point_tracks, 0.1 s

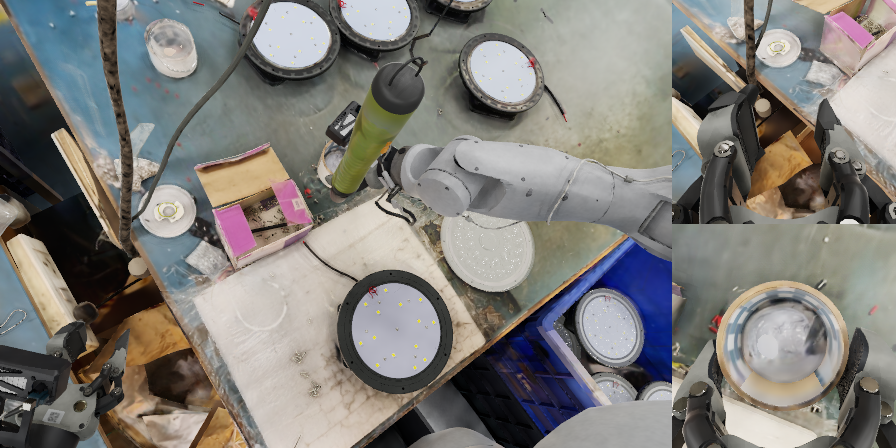R 15 -113 787, -65 -18 74, 60 -72 35, 90. L -286 137 527, 10 -73 67, 96 24 12, 39. Camera 748, 19 -28 -94
0: (392.5, 168.2, 0.698)
1: (325.8, 183.1, 0.768)
2: (361.4, 142.9, 0.806)
10: (50.3, 439.6, 0.446)
11: (128.6, 340.4, 0.531)
12: (79.2, 330.1, 0.523)

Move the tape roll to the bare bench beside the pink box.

0: (390.1, 168.5, 0.702)
1: (325.1, 182.1, 0.773)
2: (358.3, 144.4, 0.809)
10: (50.7, 439.4, 0.447)
11: (128.4, 340.2, 0.531)
12: (79.8, 330.1, 0.524)
